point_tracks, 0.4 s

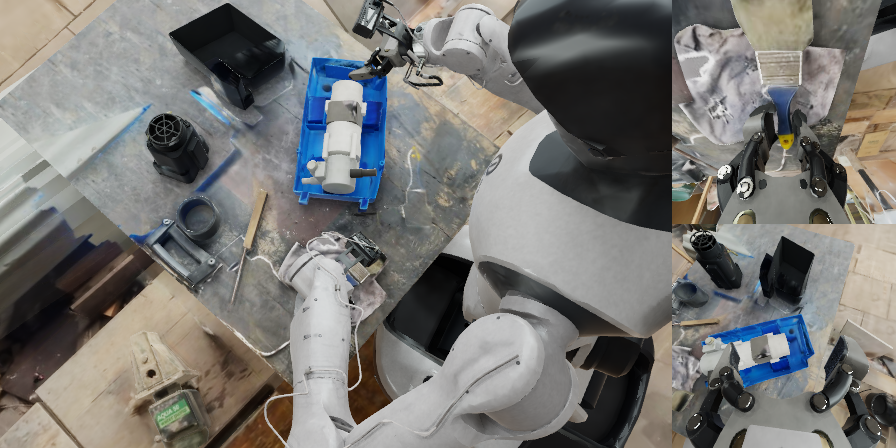R 46 -349 1177, -77 -12 63, 34 -91 25, 120. L 7 146 1255, 15 17 97, 69 68 -23, 21. Camera 1278, -1 -29 -96
0: (410.0, 45.5, 1.102)
1: (347.5, 79.6, 1.159)
2: (370.5, 21.3, 1.194)
10: (330.4, 288.8, 1.138)
11: (346.0, 299.1, 1.250)
12: (332.8, 285.6, 1.260)

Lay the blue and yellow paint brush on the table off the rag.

10: (338.2, 277.7, 1.106)
11: (348.4, 283.9, 1.222)
12: (340.8, 278.2, 1.226)
